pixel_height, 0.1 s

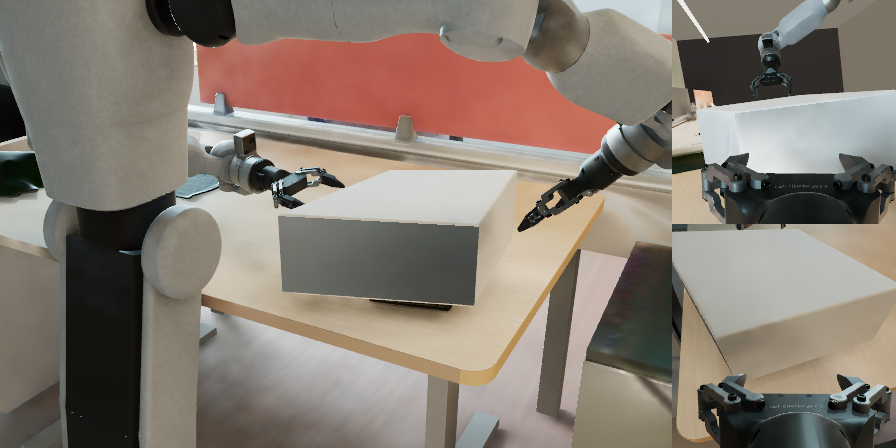R 311 420 1029, -47 74 48, 71 -1 71, 102. L -23 462 1268, 74 2 -67, -66 14 -74, 102. Camera 594, 0 38 93, 100 1 0

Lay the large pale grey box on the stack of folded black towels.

done
